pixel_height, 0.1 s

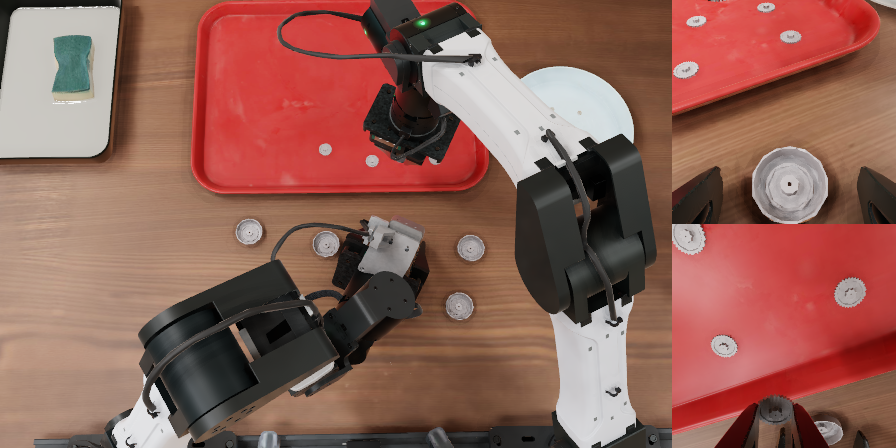R 82 845 359, -7 100 -7, 91 3 -42, 17. L 77 899 260, 37 46 80, 91 1 -42, 66. Camera 913, 0 95 30, 100 0 0

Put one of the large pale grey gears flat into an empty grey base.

R410180075486500510495 L396240014500500500499
